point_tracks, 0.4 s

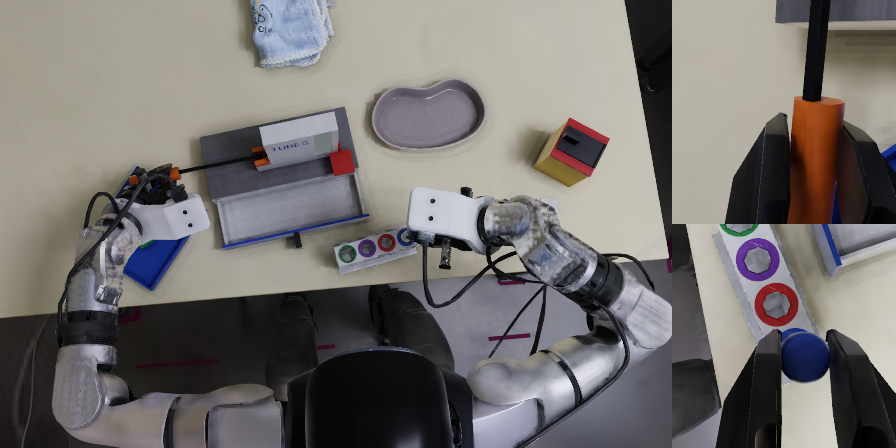R 108 9 797, -64 4 77, 13 -98 16, 16. L -243 -70 867, 24 -60 76, 15 80 59, 18. Camera 921, 0 -15 -99
0: (491.4, 227.5, 0.705)
1: (415.1, 244.2, 0.794)
2: (417.9, 217.6, 0.800)
10: (128.3, 225.8, 0.776)
11: (173.8, 186.9, 0.878)
12: (165.7, 165.0, 0.856)

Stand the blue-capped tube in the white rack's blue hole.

0: (488.4, 228.5, 0.717)
1: (414.2, 238.7, 0.807)
2: (415.8, 224.3, 0.811)
10: (128.6, 225.7, 0.776)
11: (172.1, 181.9, 0.873)
12: (167.9, 170.3, 0.861)
